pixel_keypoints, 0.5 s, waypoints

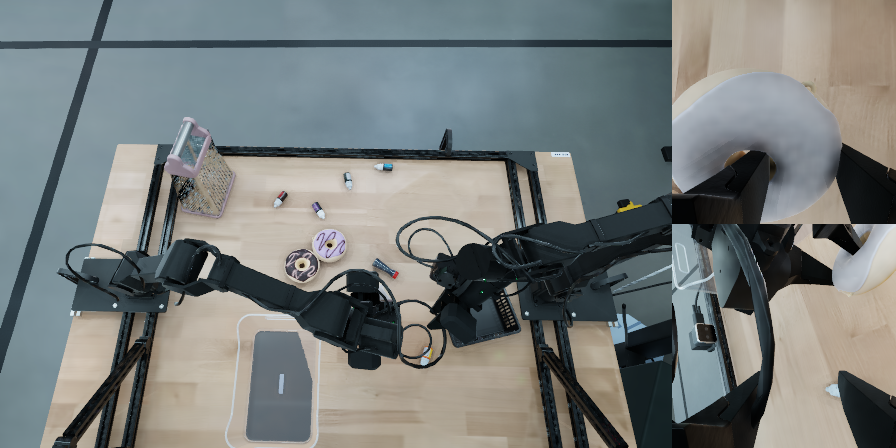R 185 175 853, -57 61 55, 29 -47 83, 40. L 81 189 958, 41 3 91, 2 100 -4, 31. Camera 1034, 0 -41 -91

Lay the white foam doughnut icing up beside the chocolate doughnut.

R646588500596657497600623502 L513608541516629540515605546
